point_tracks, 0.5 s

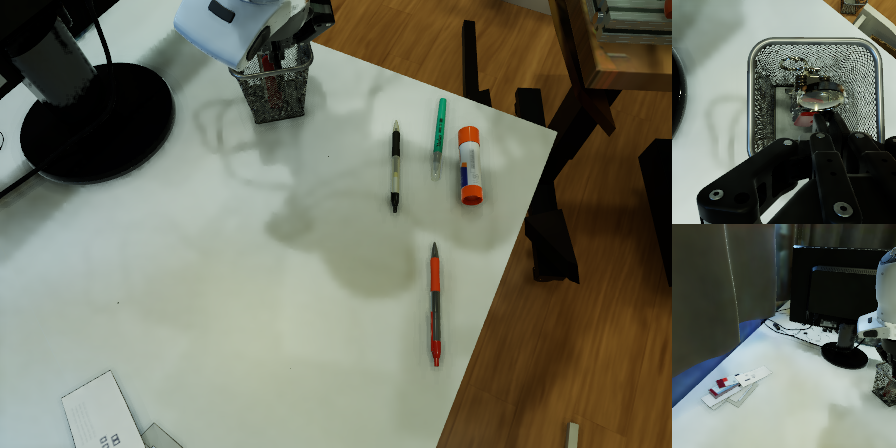R -72 -208 591, -8 3 100, 97 -21 9, 9. Camera 544, 0 -46 -89
0: (270.0, 1.0, 0.471)
1: (262.8, 51.2, 0.590)
2: (287.2, 46.8, 0.592)

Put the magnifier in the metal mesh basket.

0: (266.8, 15.2, 0.483)
1: (262.3, 61.4, 0.602)
2: (278.7, 58.7, 0.604)
